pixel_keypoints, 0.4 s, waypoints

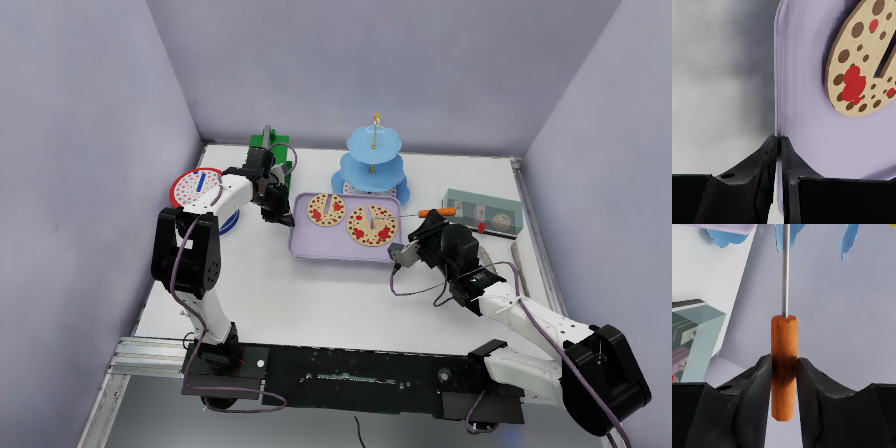R 243 -19 893, -25 -57 78, -35 -70 -62, 20. L -128 -9 992, 39 22 89, 91 -19 -36, 4. Camera 921, 1 -56 -83

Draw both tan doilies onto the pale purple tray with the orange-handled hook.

R623523469599481464597473477 L431479500458494502452497498
